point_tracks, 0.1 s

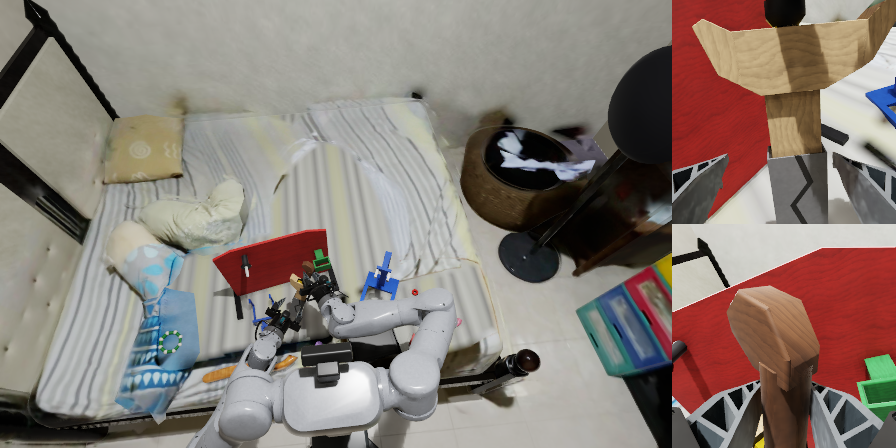R -107 184 1283, -49 -55 68, 85 -12 52, 23. L -170 314 1332, 30 -50 82, 88 48 -2, 67. Camera 1524, -2 -55 -84
0: (322.3, 294.7, 1.202)
1: (302.4, 273.9, 1.272)
2: (312.6, 271.7, 1.294)
10: (279.1, 327.2, 1.234)
11: (302.1, 309.8, 1.331)
12: (282.7, 298.9, 1.333)

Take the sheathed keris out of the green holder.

0: (320.8, 295.8, 1.206)
1: (304.1, 274.1, 1.282)
2: (308.9, 273.1, 1.293)
10: (279.4, 327.2, 1.233)
11: (302.5, 309.7, 1.330)
12: (282.8, 298.8, 1.332)
